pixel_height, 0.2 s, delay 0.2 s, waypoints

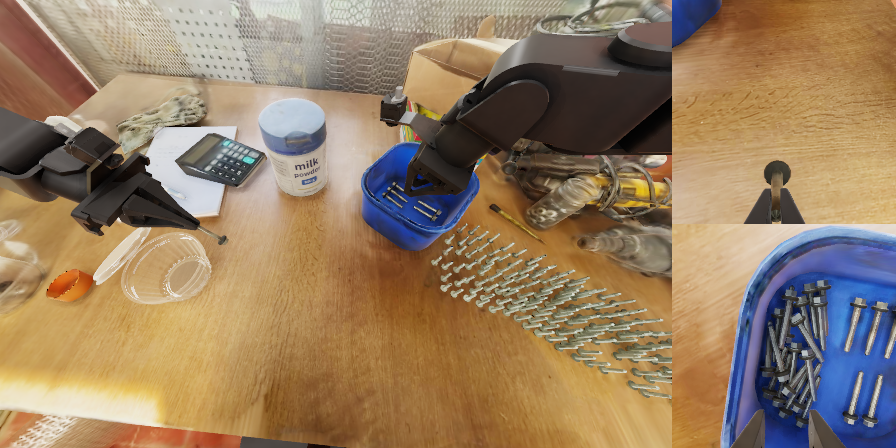R 128 258 230, -22 96 18, 52 -4 85, 20. L -209 260 159, 80 57 -17, -19 -2 -98, 4. Base. Camera 410, 1 85 52, 100 -1 0

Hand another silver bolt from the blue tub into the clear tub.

R436183151494511483501 L151235142502497508496 B500500500
